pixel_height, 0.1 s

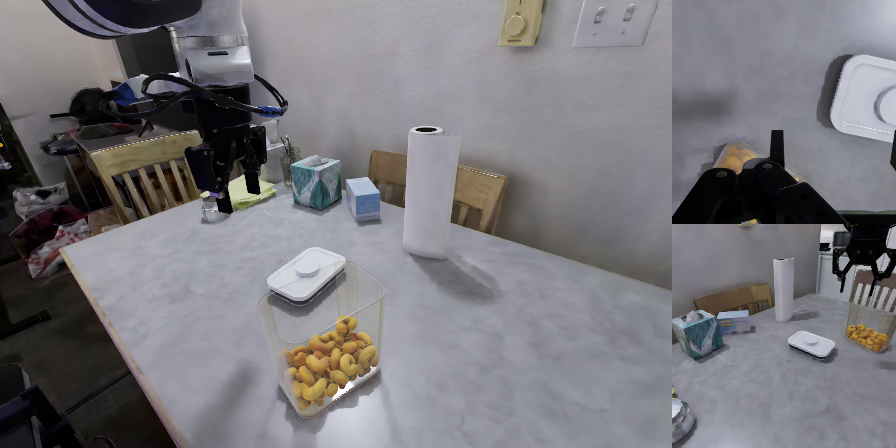R -159 200 466, -3 100 2, 40 -1 92, 65. Camera 440, -3 48 88, 100 5 0

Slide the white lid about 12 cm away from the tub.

R265207211498525499499
